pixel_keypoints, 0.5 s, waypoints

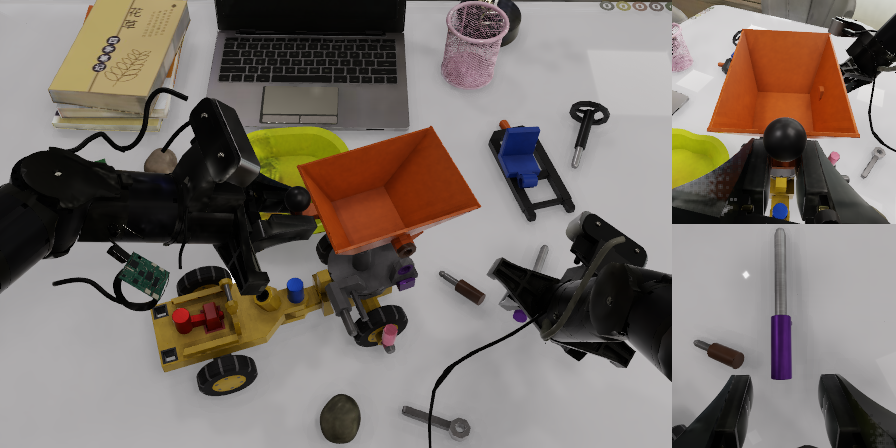R 216 99 747, -12 17 98, 82 58 0, 42. L -39 -9 632, 81 3 59, 35 78 -52, 14. Camera 726, 0 -56 -83

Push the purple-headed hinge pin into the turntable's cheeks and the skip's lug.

R736626548666612540705655541 L335475501461497506454473494
